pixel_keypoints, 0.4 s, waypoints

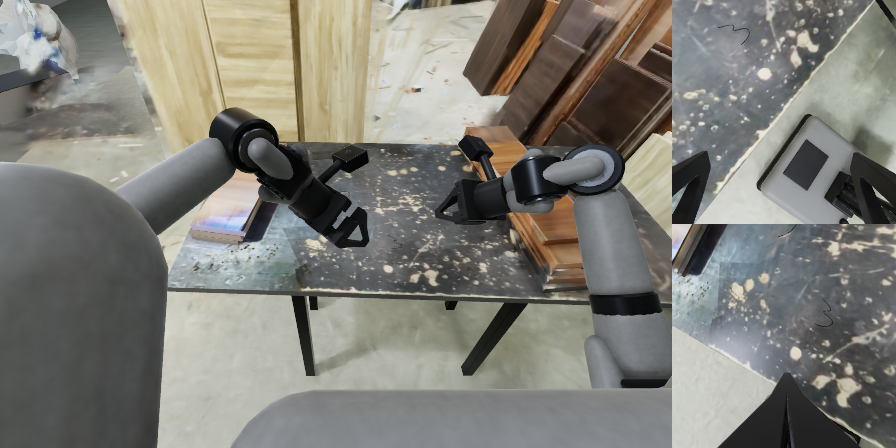R 191 -21 605, -53 19 83, 84 0 54, 0. L 18 9 573, 54 46 70, 58 40 -71, 89. Base. Camera 608, -1 -70 -72

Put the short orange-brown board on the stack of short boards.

R665458499600483500607483500 L468452502530528501493490501 B519492506
